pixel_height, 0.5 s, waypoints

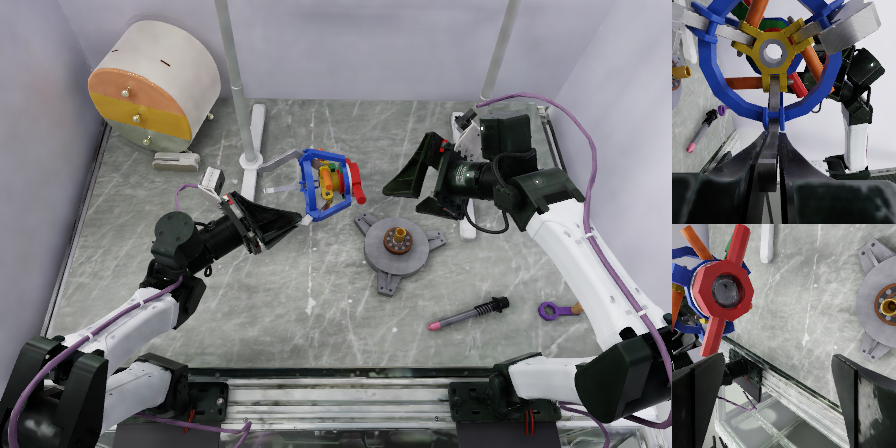R 148 693 467, -65 59 48, 70 70 9, 89. L -49 709 428, 81 -6 58, 2 -99 -14, 9. Camera 954, 3 86 51, 100 -4 0

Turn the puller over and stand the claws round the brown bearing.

R395185274479516549501 L291217244500499501491
